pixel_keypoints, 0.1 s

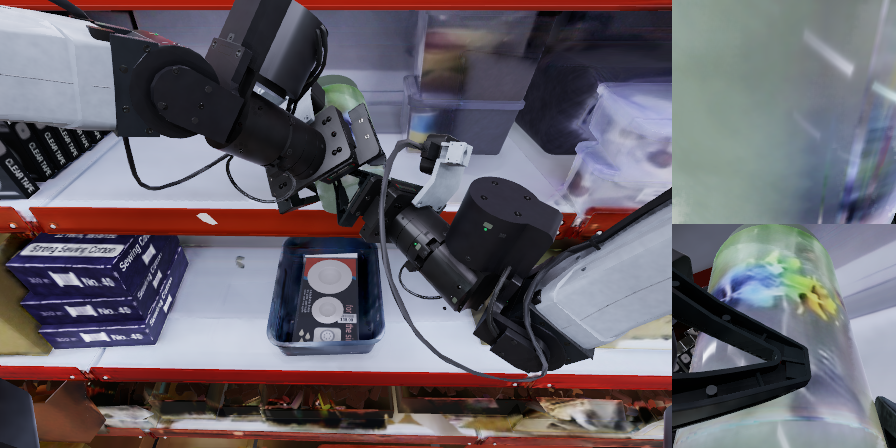R 37 -58 424, -51 -64 58, 72 6 69, 89. L 13 -63 428, 54 13 83, 79 -41 -45, 98. Camera 332, 0 -77 -64

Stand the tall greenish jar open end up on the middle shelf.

R591526500509428531543439467 L451378514534402541487442494
